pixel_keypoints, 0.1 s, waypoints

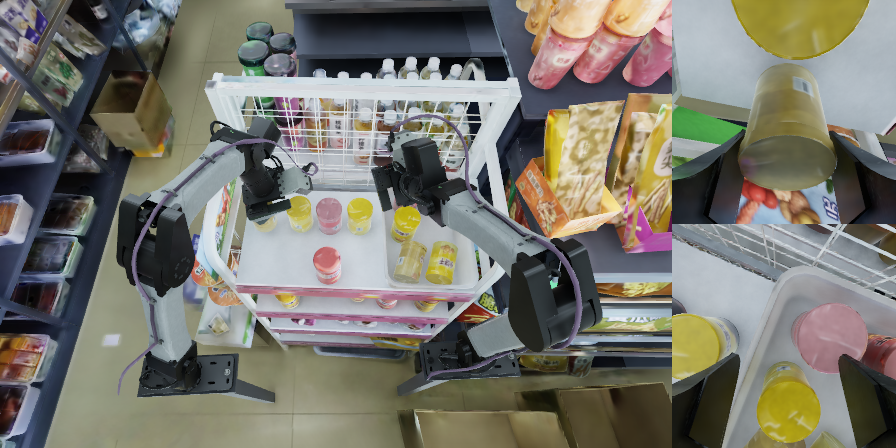R 151 -82 899, -20 -29 94, 93 -34 10, 82. L -184 -37 920, 17 42 89, 21 87 -45, 62. Camera 896, -1 -46 -89

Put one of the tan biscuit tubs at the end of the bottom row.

R587460510552437508590429501 L412438520433493521428457515
